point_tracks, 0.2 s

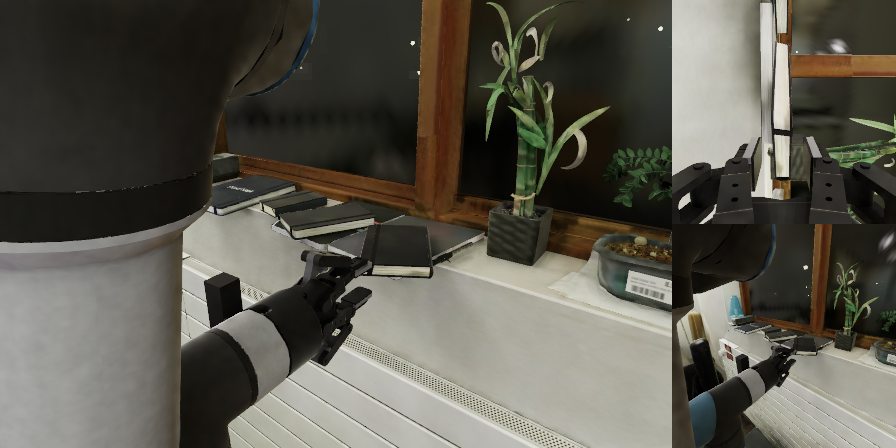R 25 70 533, 61 -29 74, -3 -94 -34, 30. Camera 271, -2 -94 -34
0: (287.3, 328.8, 0.445)
1: (357.3, 301.3, 0.542)
2: (357.0, 263.3, 0.524)

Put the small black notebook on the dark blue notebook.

0: (282.5, 314.5, 0.472)
1: (353.8, 292.1, 0.565)
2: (353.5, 255.6, 0.548)
